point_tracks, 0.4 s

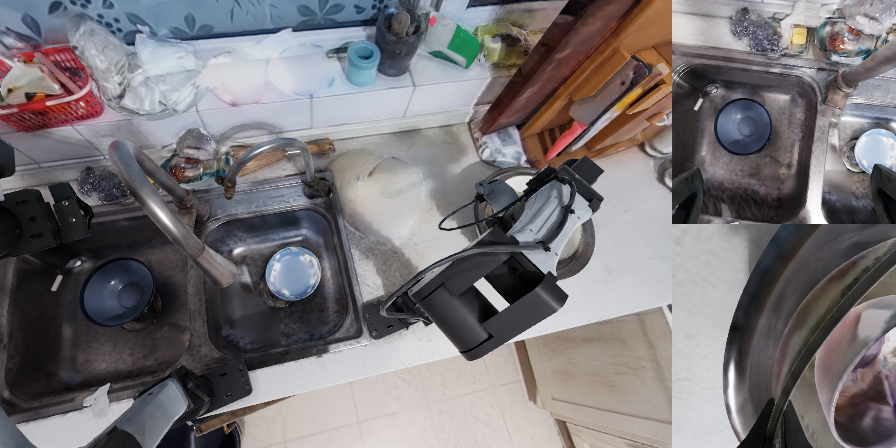R 353 24 691, 12 28 95, 89 -46 3, 5. L -387 -2 427, -23 -10 97, 93 -30 19, 98. Camera 907, 7 -36 -93
0: (525.2, 218.5, 0.577)
1: (495.6, 237.9, 0.691)
2: (505.8, 232.5, 0.692)
10: (-37.0, 234.3, 0.311)
11: (91.8, 209.6, 0.438)
12: (-7.3, 236.3, 0.416)

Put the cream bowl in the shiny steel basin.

0: (530.7, 214.8, 0.573)
1: (504.6, 231.8, 0.688)
2: (513.1, 227.4, 0.687)
